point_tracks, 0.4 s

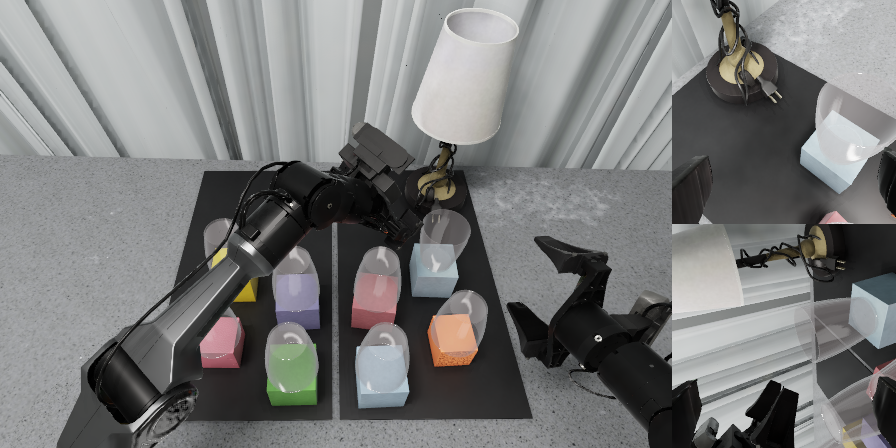R 248 68 543, -26 -51 82, -11 86 50, 99. L 82 -28 652, 58 5 81, 62 61 -48, 99. Camera 699, 0 -63 -77
0: (606.5, 349.7, 0.445)
1: (549.6, 238.7, 0.514)
2: (518.0, 313.9, 0.573)
10: (345.3, 197.6, 0.554)
11: (418.5, 229.8, 0.623)
12: (364.4, 182.8, 0.681)

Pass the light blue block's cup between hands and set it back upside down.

0: (606.5, 349.8, 0.445)
1: (549.7, 238.3, 0.513)
2: (517.7, 314.2, 0.573)
10: (383.9, 214.9, 0.562)
11: (456.2, 252.7, 0.618)
12: (407.1, 199.5, 0.683)
